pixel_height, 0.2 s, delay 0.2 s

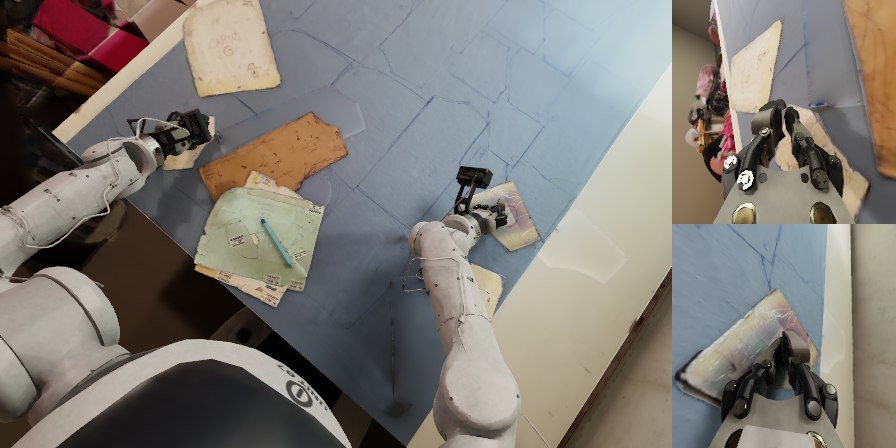R 389 867 245, 75 48 46, 65 -67 -36, 0. L -322 833 454, 49 50 71, 30 66 -68, 0. Camera 882, 0 97 23, 100 0 0

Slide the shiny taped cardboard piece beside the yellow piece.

R493207009499499502501 L202122049500500500500
